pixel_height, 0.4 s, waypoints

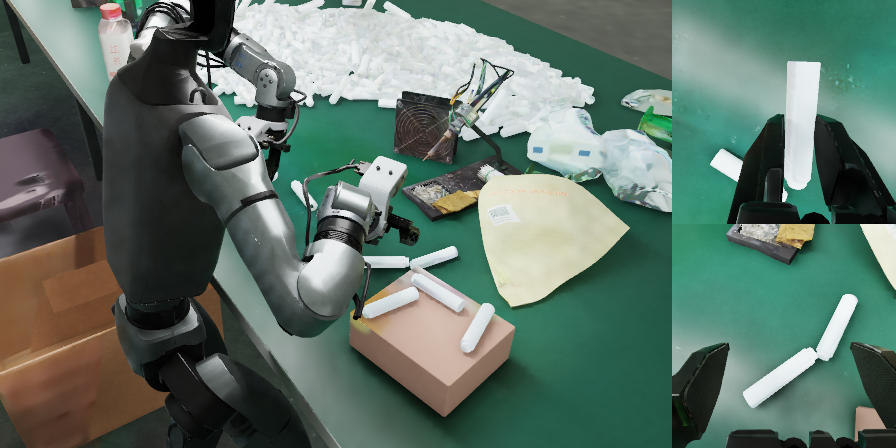R 82 614 781, 42 65 63, 82 2 -58, 80. L -128 626 927, -19 93 -31, -87 -1 50, 17. Camera 693, 0 61 79, 100 0 0

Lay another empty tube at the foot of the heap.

R343215109530451488501 L284180073488447503487
